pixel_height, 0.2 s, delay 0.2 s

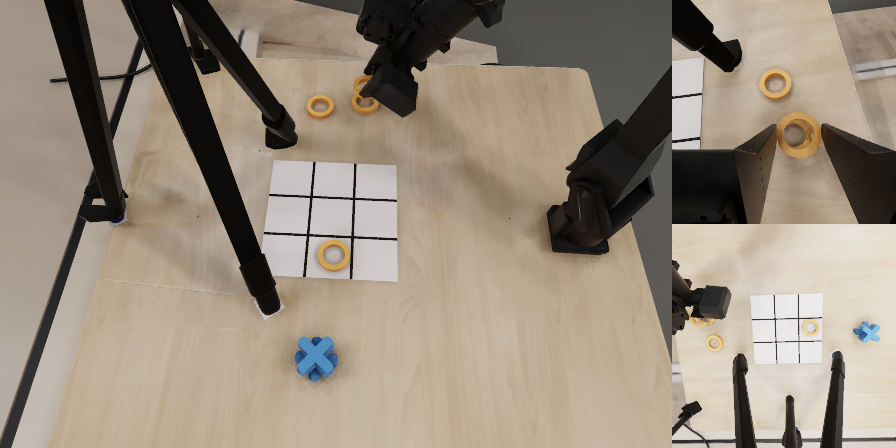R 49 497 491, -56 82 9, 17 2 98, 36. Camera 544, 0 89 46, 100 0 0

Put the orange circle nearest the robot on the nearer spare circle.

R367091031501500500464
